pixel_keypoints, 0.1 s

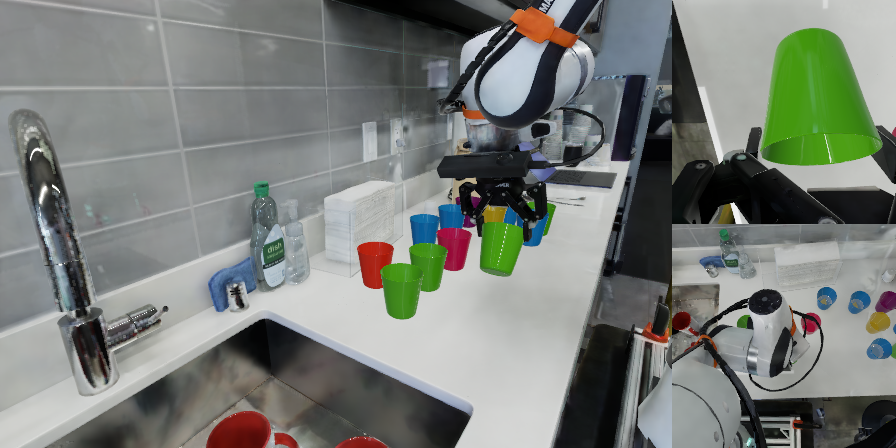R 310 23 680, 24 91 33, -72 -7 70, 77. Camera 375, -4 -95 -31

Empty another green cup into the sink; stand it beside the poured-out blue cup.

R663431590686506635659501590
